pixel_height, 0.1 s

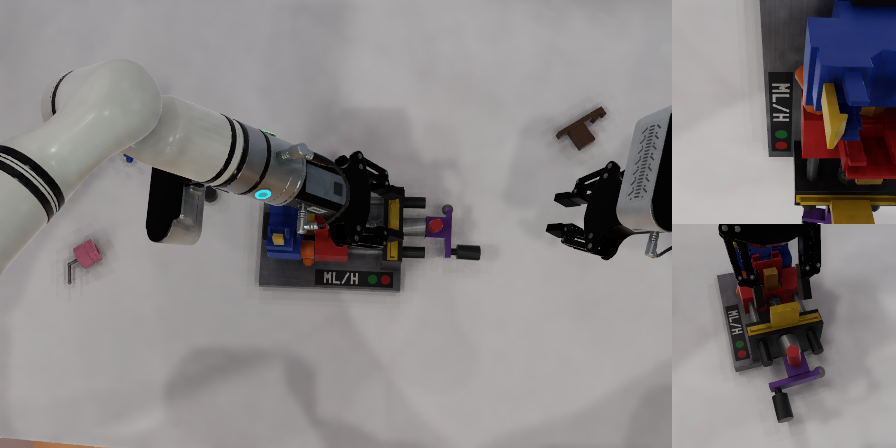R 226 811 218, -47 87 16, 30 -1 95, 26. L 51 811 220, 70 71 -5, 5 2 100, 37. Camera 917, 0 97 25, 100 0 0

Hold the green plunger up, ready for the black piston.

R566215106500500500501 L362205119506504503499
